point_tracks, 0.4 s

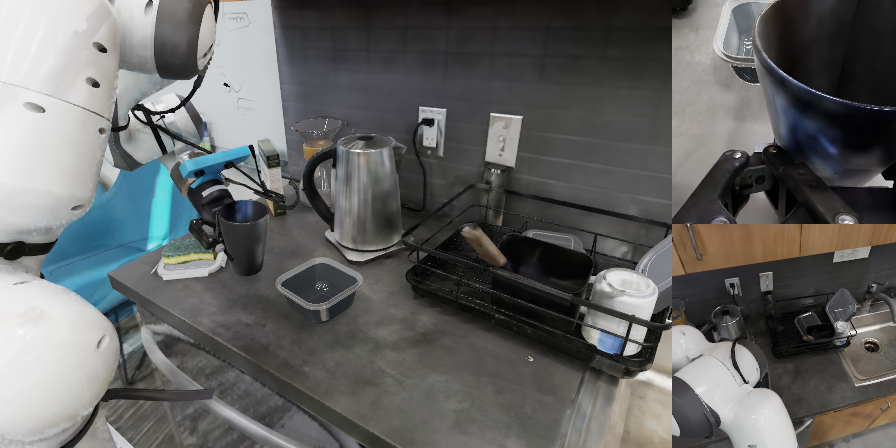R -171 51 846, 59 76 -27, -71 33 -62, 62. Camera 506, -5 -89 -46
0: (214.6, 203.5, 0.878)
1: (264.4, 242.8, 0.871)
2: (228.3, 258.7, 0.821)

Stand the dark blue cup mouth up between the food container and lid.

0: (222.3, 218.0, 0.912)
1: (264.5, 255.6, 0.884)
2: (246.8, 264.3, 0.858)
